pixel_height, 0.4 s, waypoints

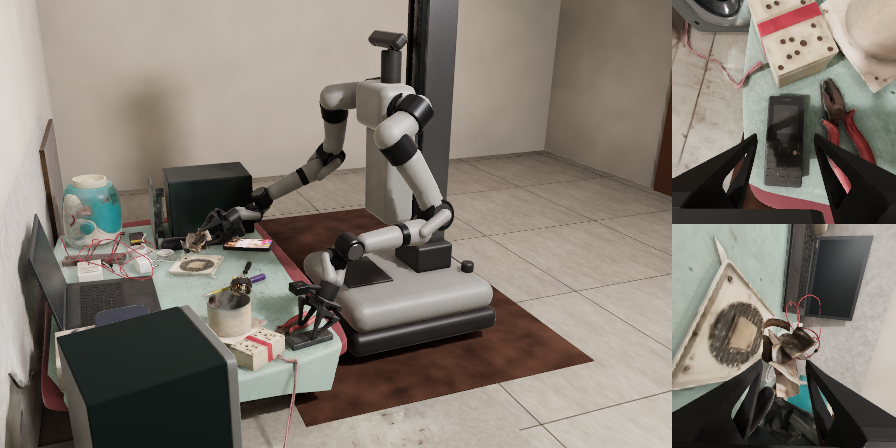R -436 772 1996, -74 38 -55, -30 -93 -22, 51. L -71 833 1487, -44 85 -29, -55 0 84, 69. Base. Camera 873, 0 34 94, 100 0 0

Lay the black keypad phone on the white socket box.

R206244078501500500460 L310333024501505500501 B500500500
